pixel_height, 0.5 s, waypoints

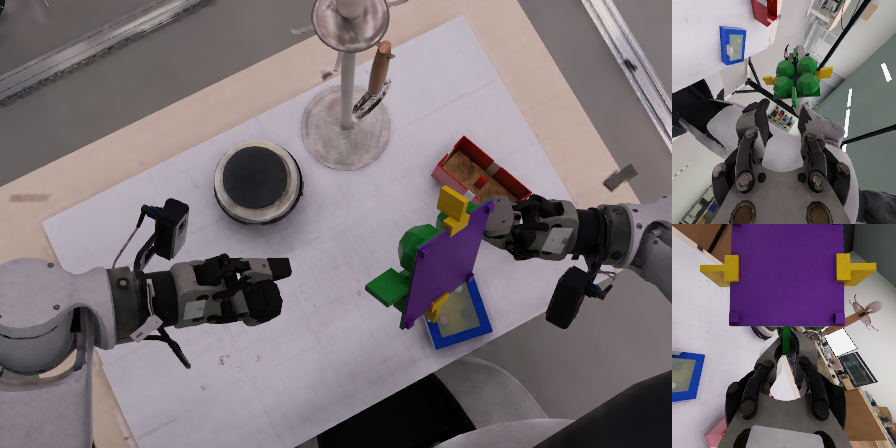R 177 790 142, -100 -4 6, 7 -78 62, 8. L -65 709 66, 90 40 19, 26 -82 50, 36. Camera 1024, 0 98 18, 100 0 0

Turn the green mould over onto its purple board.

R479225234500500500492 L340295321483504470499
